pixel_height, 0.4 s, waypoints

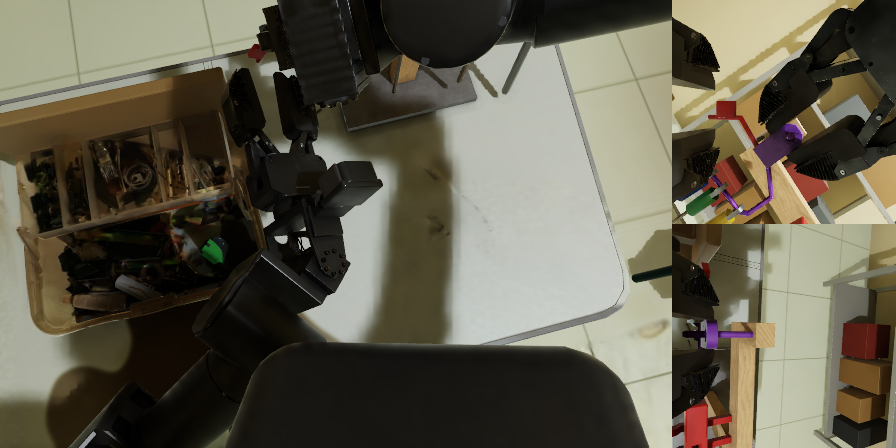R -34 515 359, -10 80 59, 96 -7 26, 26. L -89 558 314, -25 0 97, 81 55 21, 36. Camera 780, 0 97 23, 100 0 0

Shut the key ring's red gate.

R306025265500500500474 L265078224501498502501
